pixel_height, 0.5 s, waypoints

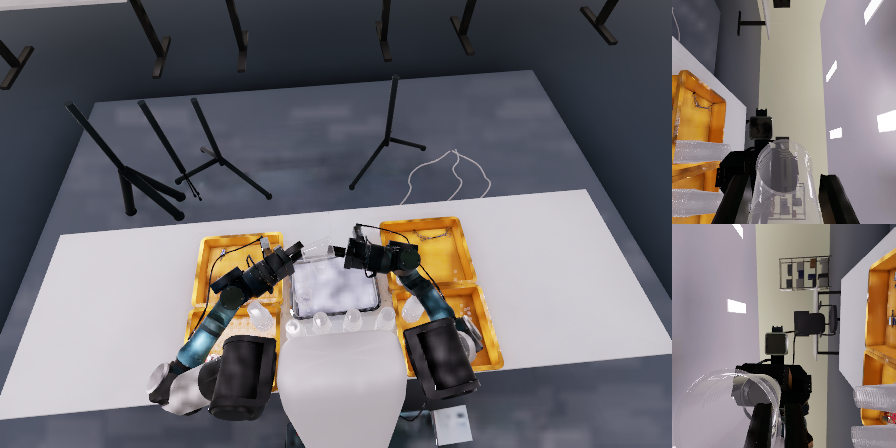R -38 1004 513, -98 -9 16, -10 99 -3, 8. L -137 971 499, 77 0 63, 0 -100 0, 45. Camera 1334, -2 85 52, 100 2 0

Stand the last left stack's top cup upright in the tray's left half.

R331251330500500500498 L300250364500500500503
